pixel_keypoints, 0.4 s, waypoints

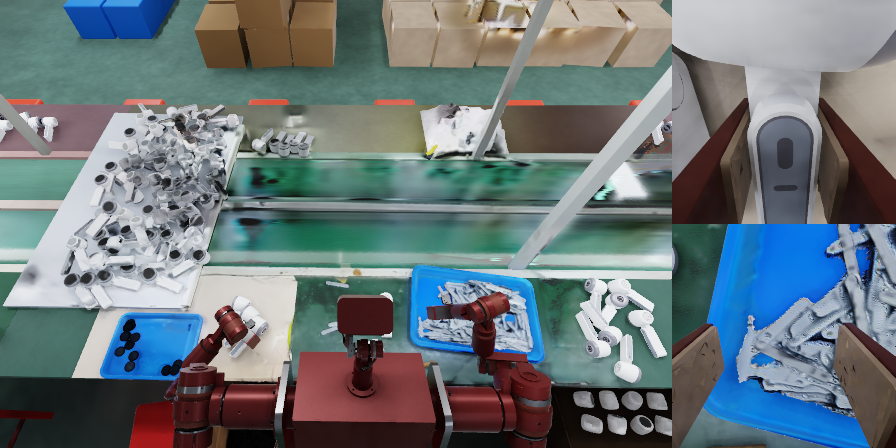R 373 309 1257, -5 22 97, 100 -6 7, 51. L -331 427 1326, 5 53 85, 79 50 -36, 21. Camera 1363, -1 -57 -82

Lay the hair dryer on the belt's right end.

R599629498579626499595623500 L406648462416665467413660462
